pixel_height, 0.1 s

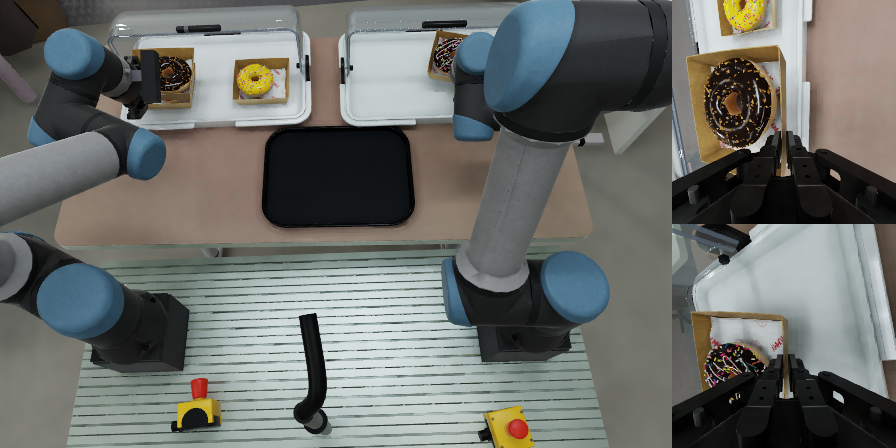R 288 905 793, 14 84 52, -21 54 -82, 7. L -417 803 672, -1 89 45, 2 45 -89, 7. Camera 975, -2 91 42, 100 2 0

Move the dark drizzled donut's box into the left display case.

R470083098495500501501 L147096172500500500501
